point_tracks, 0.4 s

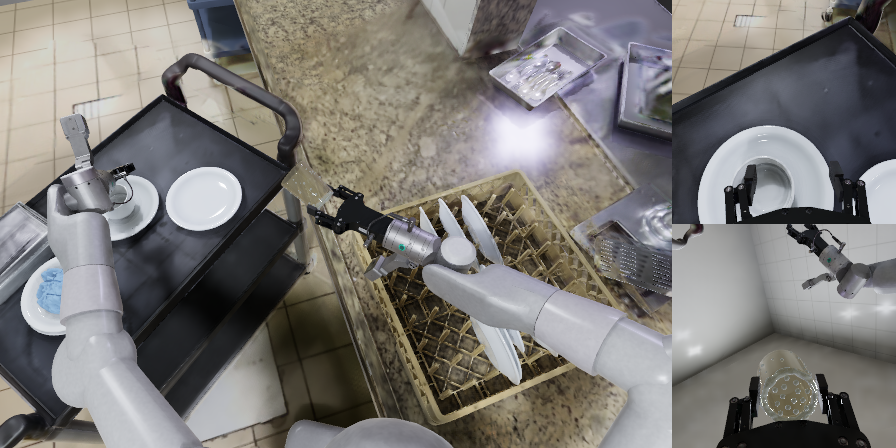R -23 -42 795, -87 -42 27, -50 67 -55, 52. L -547 -124 1045, -31 -26 92, 91 -37 20, 69. Camera 1041, 0 -49 -87
0: (381.4, 228.6, 0.762)
1: (333.3, 189.4, 0.815)
2: (313.4, 214.3, 0.775)
10: (102.6, 181.2, 0.935)
11: (130.4, 166.8, 1.054)
12: (93.5, 179.5, 1.036)

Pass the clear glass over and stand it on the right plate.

0: (381.3, 229.3, 0.764)
1: (327.7, 197.3, 0.806)
2: (319.3, 207.9, 0.789)
10: (102.6, 181.2, 0.935)
11: (130.6, 166.7, 1.054)
12: (93.3, 179.6, 1.036)
